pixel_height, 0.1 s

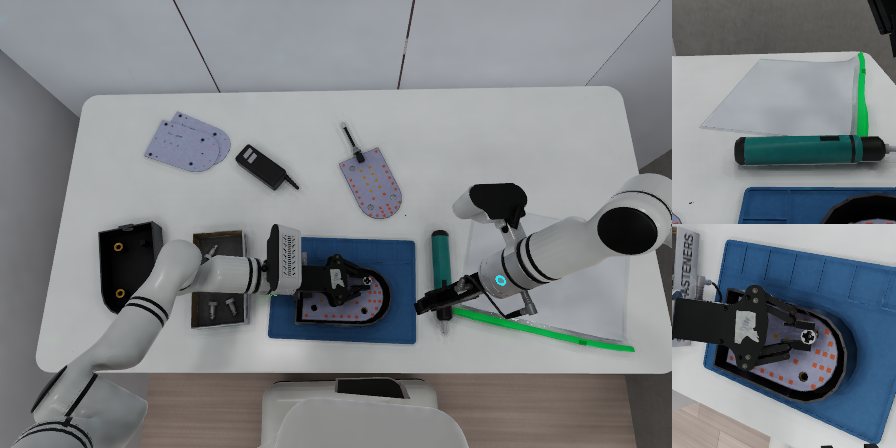R 122 690 72, -46 87 -17, 84 49 22, 22. L 22 799 127, 86 51 4, 5 0 -100, 16. Camera 852, -3 96 29, 100 3 0

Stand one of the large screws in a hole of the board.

R429306161500500500499 L361281050500500501493
